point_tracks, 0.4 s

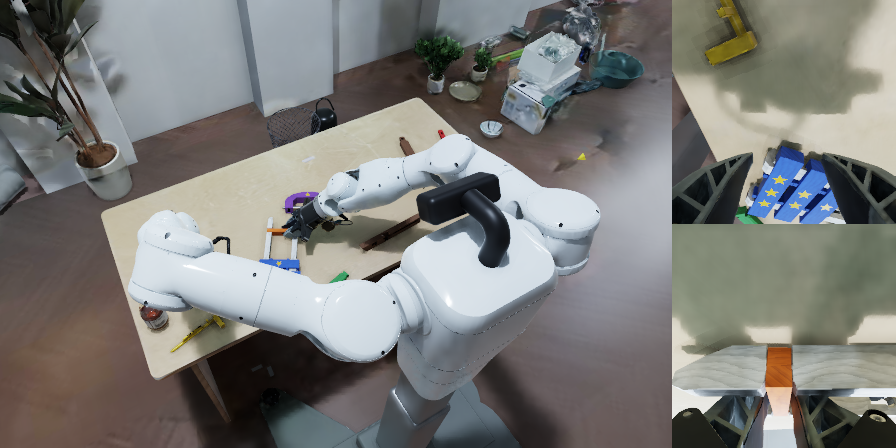R -150 20 1363, -71 43 56, -1 78 -62, 12. L -262 156 1186, 33 51 79, -38 -69 61, 48. Camera 1099, 0 -62 -78
0: (312.9, 212.5, 1.297)
1: (285.3, 226.5, 1.373)
2: (284.4, 235.1, 1.354)
10: (207.0, 264.3, 1.091)
11: (229.9, 275.2, 1.206)
12: (236.4, 295.8, 1.165)

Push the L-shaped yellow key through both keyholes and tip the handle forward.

0: (312.9, 212.5, 1.297)
1: (285.1, 228.0, 1.370)
2: (284.6, 233.4, 1.357)
10: (176.6, 295.5, 1.040)
11: (194.6, 302.5, 1.160)
12: (208.5, 321.5, 1.127)
